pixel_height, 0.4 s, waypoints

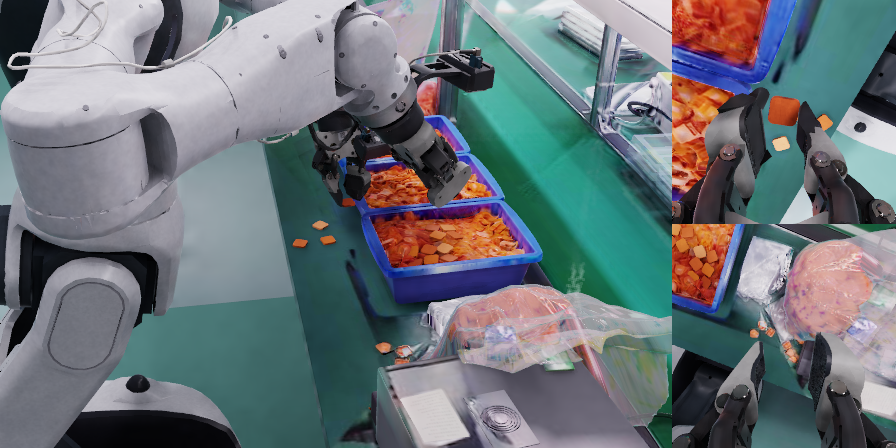R 127 487 926, 49 82 29, 51 0 -86, 36. L 15 682 1251, 16 95 -26, -86 0 -51, 19. Camera 787, 0 51 86, 100 0 0

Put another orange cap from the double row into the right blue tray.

R443184300500500500502 L379202106500495500481
